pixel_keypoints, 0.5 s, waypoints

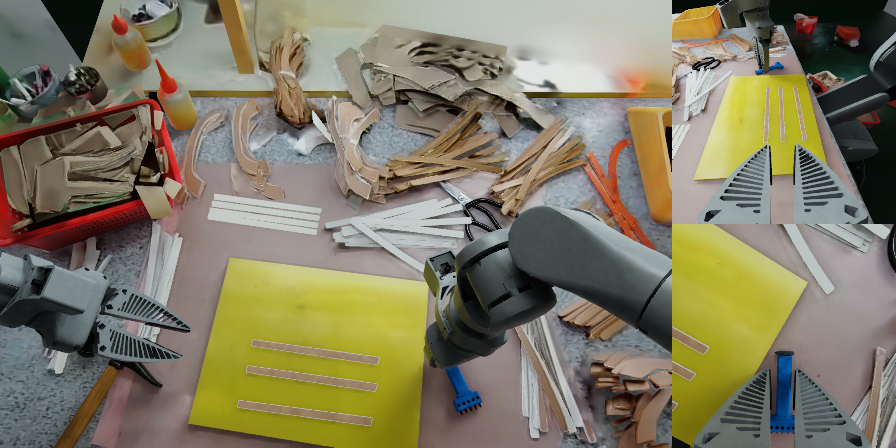R 171 203 795, 3 45 89, 94 -33 13, 30. L -223 162 710, 73 42 55, -17 88 -44, 31. Camera 834, -4 -45 -89

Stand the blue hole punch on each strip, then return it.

R651678398609708417643687420 L255633500335704499347646501
